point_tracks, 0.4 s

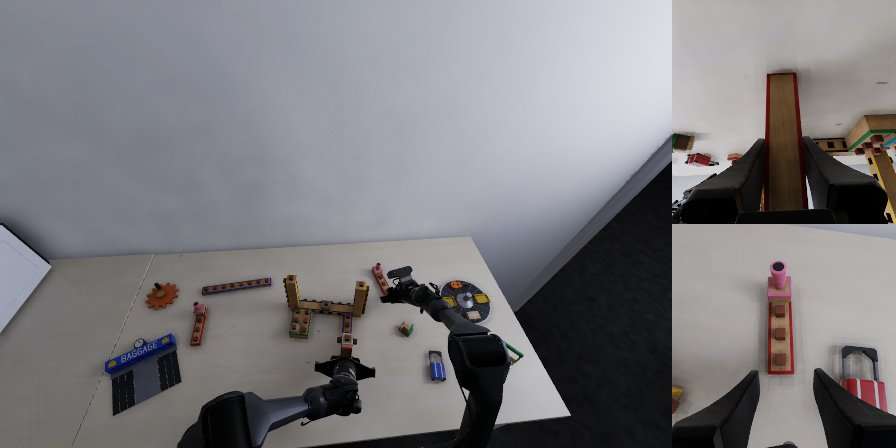R 212 241 1030, -22 12 97, 95 -22 24, 45. L 28 407 842, 5 13 99, -100 -8 6, 31. Camera 971, 2 -69 -72
0: (410.2, 294.7, 0.913)
1: (386.4, 293.0, 1.022)
2: (402.5, 288.1, 1.038)
10: (344.5, 377.2, 0.724)
11: (336.8, 360.0, 0.844)
12: (354.0, 361.8, 0.841)

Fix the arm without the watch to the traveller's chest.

0: (407.6, 295.5, 0.926)
1: (384.0, 294.2, 1.034)
2: (400.4, 289.4, 1.050)
10: (345.6, 373.9, 0.719)
11: (340.8, 356.2, 0.840)
12: (353.7, 357.6, 0.837)
